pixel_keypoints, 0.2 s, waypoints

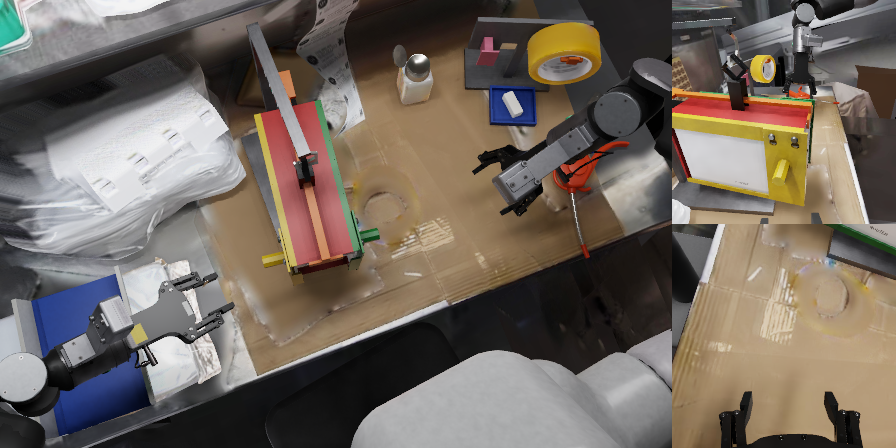R 251 -57 1043, -46 36 81, -54 -84 7, 70. L -169 99 927, 80 -37 47, 50 85 -18, 41. Camera 1077, 0 -27 -96

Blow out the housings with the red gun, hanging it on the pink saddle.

R734384508701469513666399513 L302664501392636500370576501
